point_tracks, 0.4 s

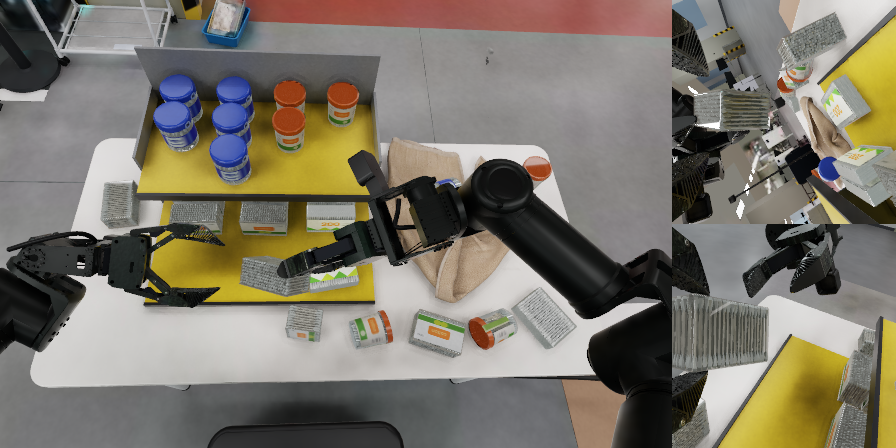R -75 83 661, -81 38 44, 49 3 87, 69. L -184 71 659, 96 11 27, 13 -99 -4, 71. Camera 866, 6 -44 -89
0: (350.9, 248.9, 0.608)
1: (273.8, 276.7, 0.623)
2: (305.6, 272.5, 0.700)
10: (145.3, 261.1, 0.627)
11: (227.5, 240.1, 0.658)
12: (221.2, 294.5, 0.661)

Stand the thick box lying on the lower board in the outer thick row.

0: (350.9, 248.7, 0.609)
1: (281.9, 275.6, 0.641)
2: (299.1, 273.3, 0.683)
10: (162.6, 264.8, 0.634)
11: (243.1, 243.7, 0.665)
12: (237.2, 297.2, 0.667)
